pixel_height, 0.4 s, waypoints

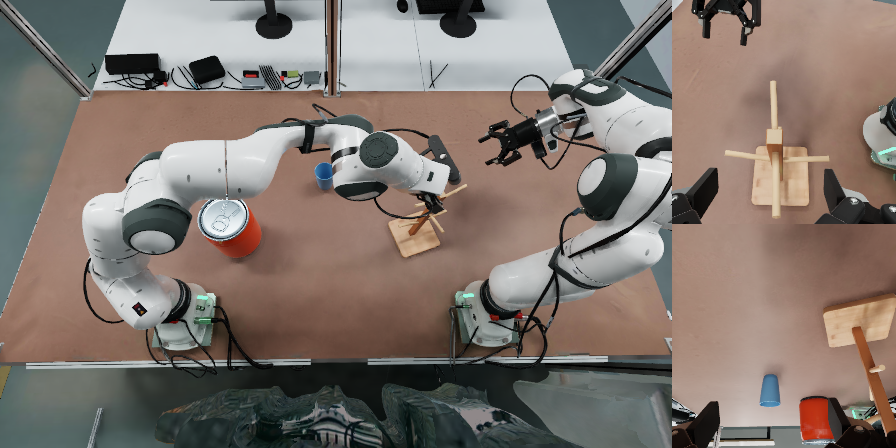R 513 908 640, -73 68 -7, 9 -1 -100, 89. L 269 760 410, 55 81 20, 34 0 -94, 88. Camera 1167, 1 93 38, 100 -1 0

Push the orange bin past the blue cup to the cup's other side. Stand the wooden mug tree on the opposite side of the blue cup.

done
